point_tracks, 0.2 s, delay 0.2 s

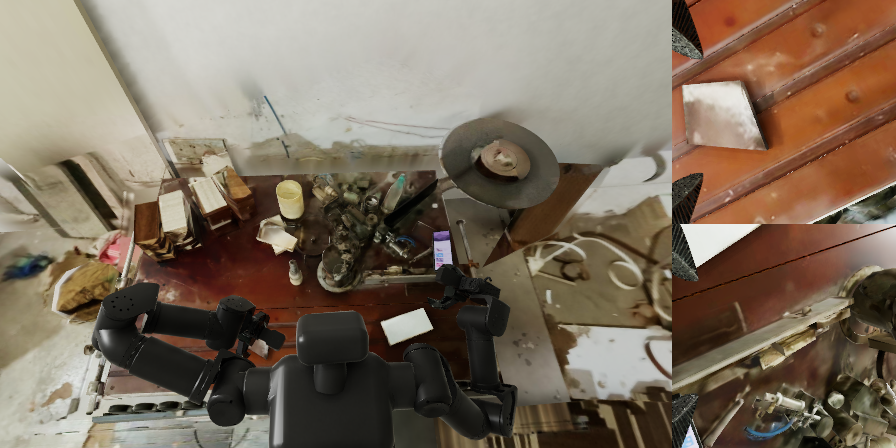R 334 218 1316, -43 8 90, 37 -89 26, 95. L -272 406 1275, 0 52 85, -44 77 -47, 95. Camera 1339, 0 -52 -85
0: (453.2, 287.4, 1.208)
1: (424.3, 300.0, 1.301)
2: (434.2, 270.1, 1.331)
10: (250.9, 331.8, 1.173)
11: (248.7, 356.6, 1.248)
12: (266.4, 326.3, 1.302)

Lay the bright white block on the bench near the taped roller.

0: (430.6, 304.7, 1.225)
1: (417.8, 332.3, 1.292)
2: (406.6, 301.4, 1.344)
